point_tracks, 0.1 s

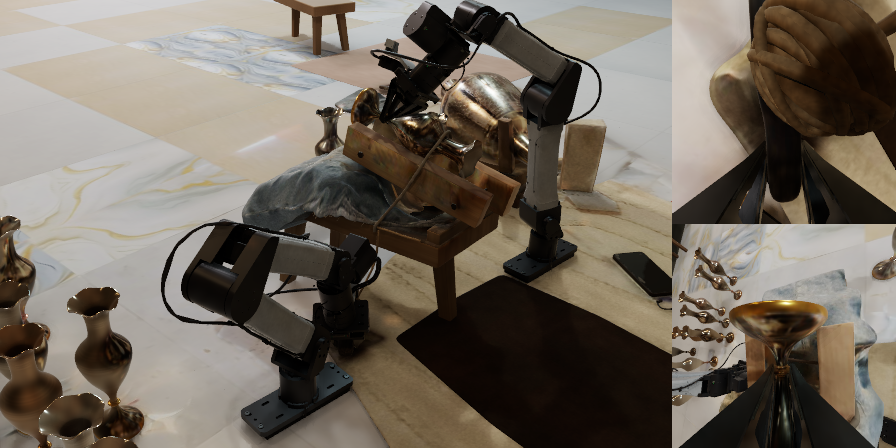R 101 -209 1362, -66 64 41, 53 1 85, 17. L 19 224 1336, 12 66 74, 99 -7 -10, 34. Camera 851, 0 -88 -47
0: (432.1, 71.3, 1.313)
1: (383.6, 114.8, 1.346)
2: (392.5, 117.5, 1.378)
10: (338.1, 305.8, 1.247)
11: (360.1, 341.3, 1.333)
12: (331.6, 342.8, 1.339)

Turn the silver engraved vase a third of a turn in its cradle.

0: (434.5, 74.3, 1.328)
1: (385.2, 115.7, 1.353)
2: (389.4, 118.5, 1.371)
10: (332.3, 306.0, 1.247)
11: (345.3, 342.4, 1.334)
12: (334.9, 342.9, 1.336)
